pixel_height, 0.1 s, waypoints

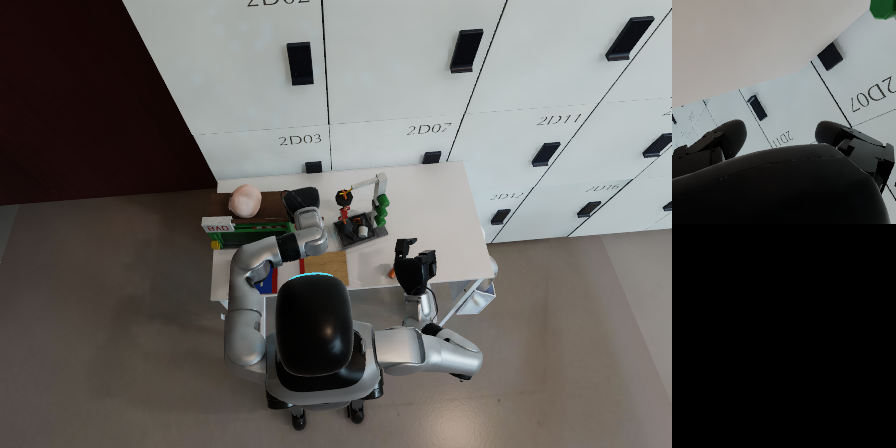R 197 956 415, 47 39 79, -61 -50 61, 57, tips -18 50 129, -19 117 126, -50 44 58. L -78 920 496, 12 99 2, -5 -1 100, 43, tips 11 57 124, 13 108 131, 46 41 54. Camera 1085, -2 89 46, 100 2 0

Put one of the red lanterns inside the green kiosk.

R421249130500500500506t500501500i500498500 L315218153500501499506t500501500i500499500
